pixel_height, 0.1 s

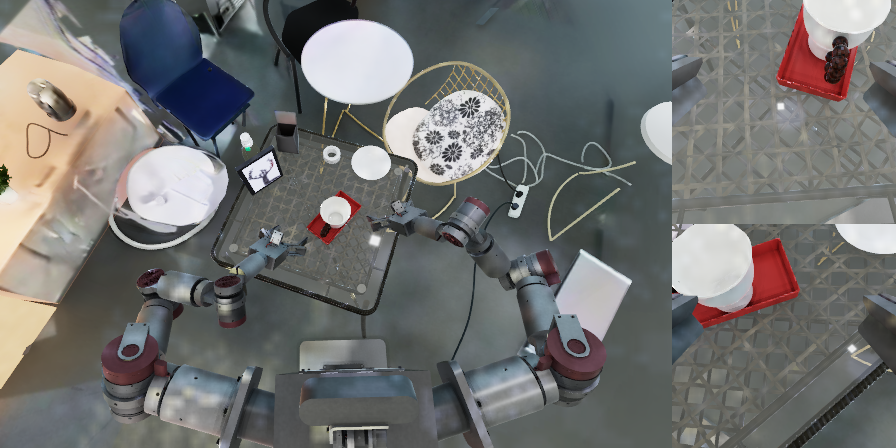R 136 1093 467, -40 76 51, 84 9 53, 82. L -142 1099 393, 32 72 62, 91 -5 -42, 82. Camera 1286, -1 93 36, 100 1 0

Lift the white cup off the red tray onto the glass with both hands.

R364207176502502507500 L307231169511506497500
